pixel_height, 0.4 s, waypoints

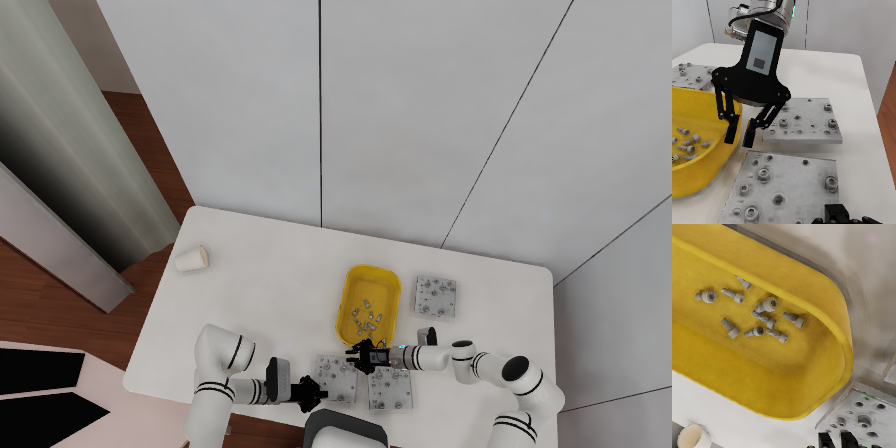R 71 1279 267, -75 64 16, 11 35 -93, 13. L 0 1305 172, 81 59 5, 7 -1 -100, 0. Camera 1359, 2 89 46, 100 -2 0

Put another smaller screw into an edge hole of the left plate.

R357349090539461505499 L325394058501500500500
